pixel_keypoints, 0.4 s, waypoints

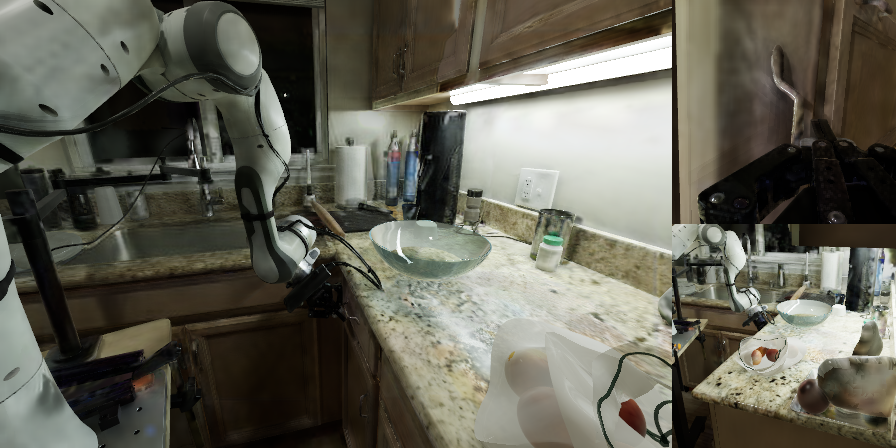R 17 263 769, 66 72 22, -73 68 -1, 0. Camera 350, -1 -95 -31

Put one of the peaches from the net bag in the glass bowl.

R460587478494624480486635480
